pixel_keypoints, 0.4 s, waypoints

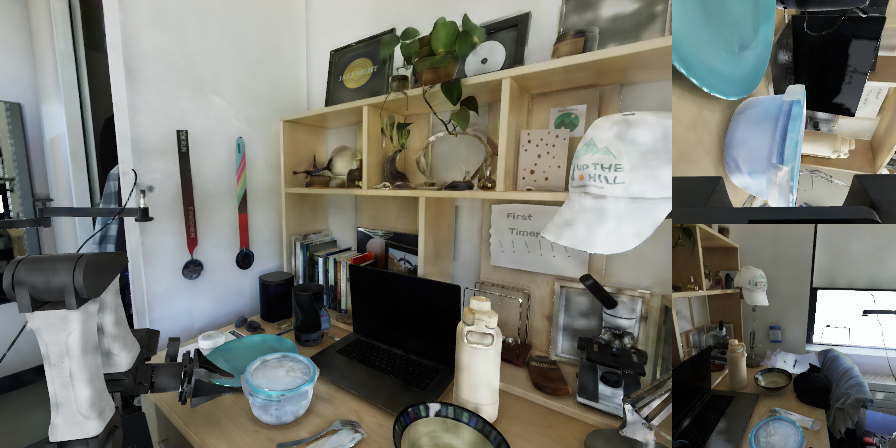R -232 342 689, 88 15 45, 18 -98 -2, 30. Camera 517, -1 -99 -13

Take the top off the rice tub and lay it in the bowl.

R333742515394750512397717509
